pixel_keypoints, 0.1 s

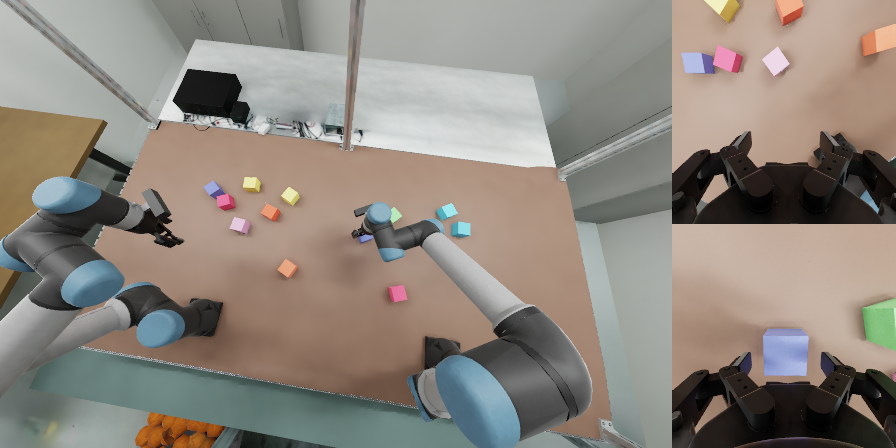R 141 42 904, -1 27 96, 94 -33 10, 85. L -552 25 657, -3 29 96, 63 74 -21, 85. Camera 959, 0 -27 -96

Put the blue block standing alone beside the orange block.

R534504520519520518540509518 L307495500
